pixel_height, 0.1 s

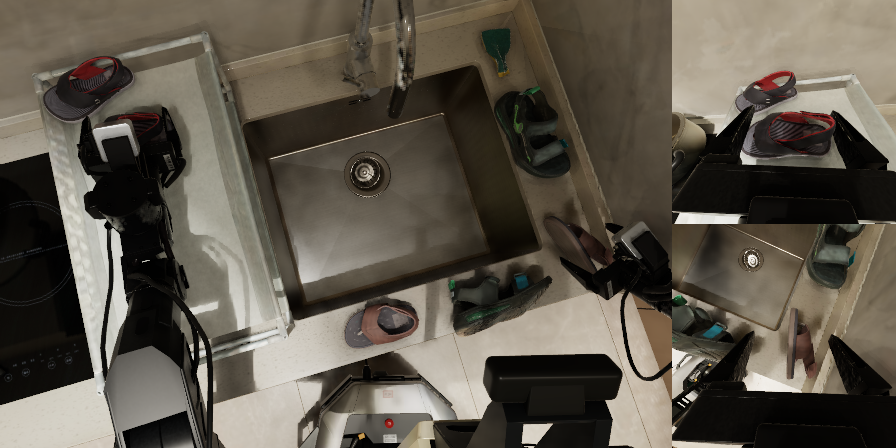R 451 740 73, -36 74 57, 81 -6 59, 94. L -274 609 234, -30 22 93, 95 17 27, 94. Camera 1054, 3 99 15, 100 -3 0

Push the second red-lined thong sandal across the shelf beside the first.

R589246314500500500501 L114126445500500500499
